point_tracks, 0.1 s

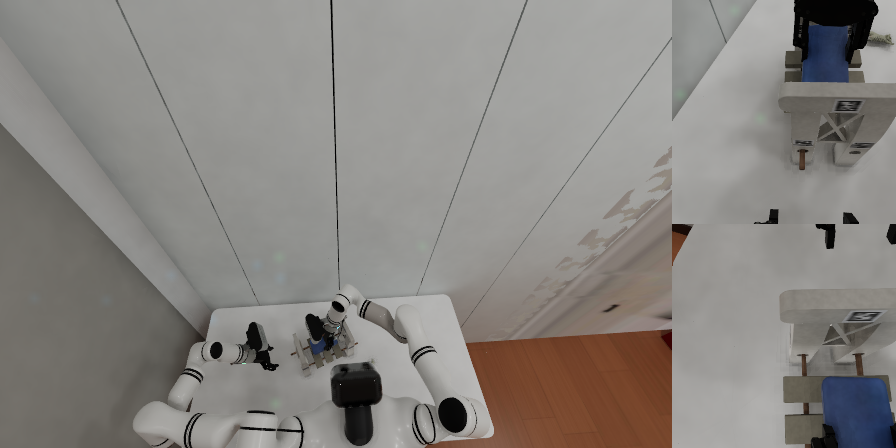R -49 468 1203, -22 69 69, -39 -71 58, 50. L -246 516 1163, 36 42 83, 40 73 -55, 61. Camera 1355, -2 -66 -75
0: (330.1, 327.5, 1.120)
1: (327.0, 349.3, 1.182)
2: (320.6, 332.8, 1.223)
10: (254.1, 355.3, 1.064)
11: (275.5, 367.7, 1.141)
12: (269.5, 347.2, 1.186)

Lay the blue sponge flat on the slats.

0: (330.5, 329.1, 1.127)
1: (327.2, 350.1, 1.191)
2: (321.4, 334.9, 1.228)
10: (254.1, 355.3, 1.064)
11: (275.5, 367.7, 1.141)
12: (269.4, 347.2, 1.186)
